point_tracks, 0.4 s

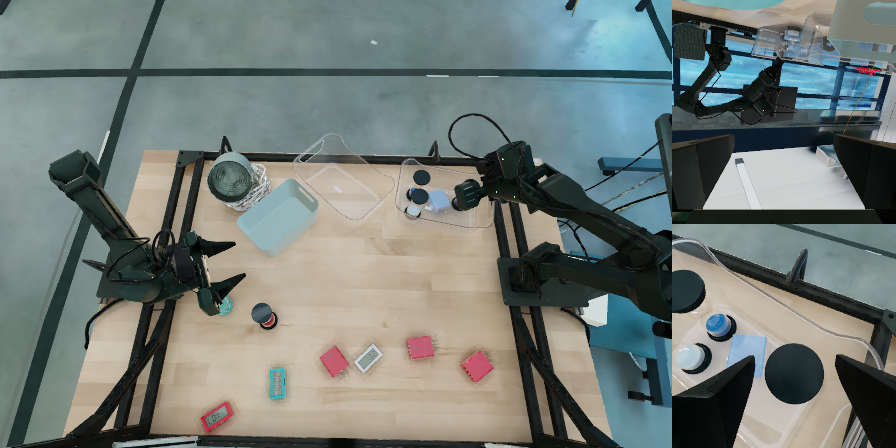R 357 -104 942, -26 -19 95, 92 -36 18, 60. L -220 80 796, 92 -33 22, -39 -77 50, 80. Camera 935, 1 -41 -91
0: (506.3, 188.6, 0.829)
1: (460.5, 189.2, 0.935)
2: (486.8, 178.7, 0.950)
10: (179.9, 280.5, 0.770)
11: (229.7, 242.5, 0.821)
12: (241.4, 279.9, 0.771)

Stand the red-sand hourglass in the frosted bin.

0: (509.2, 185.7, 0.817)
1: (462.2, 186.8, 0.923)
2: (489.2, 176.0, 0.938)
10: (180.0, 280.5, 0.770)
11: (229.7, 242.5, 0.821)
12: (241.4, 279.9, 0.771)
